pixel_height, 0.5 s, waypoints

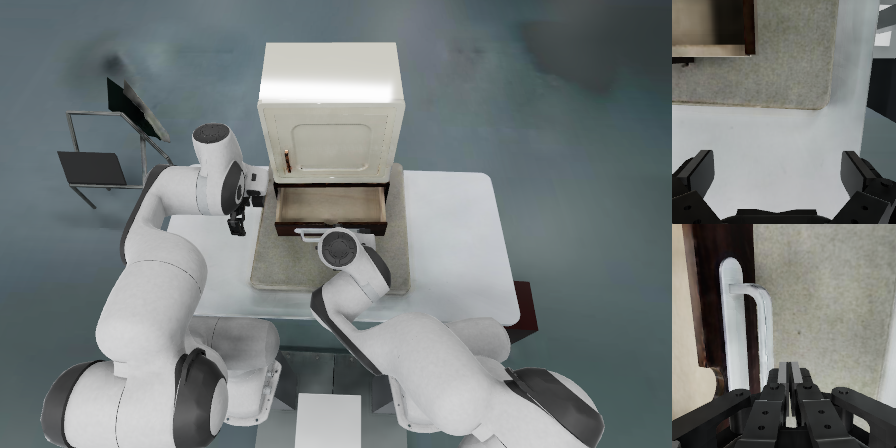R 10 936 461, 0 89 45, 1 45 -89, 2. L -243 864 509, -2 100 0, -1 0 -100, 85. Camera 1163, 1 87 50, 100 -1 0

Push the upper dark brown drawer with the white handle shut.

R335250180497501500499
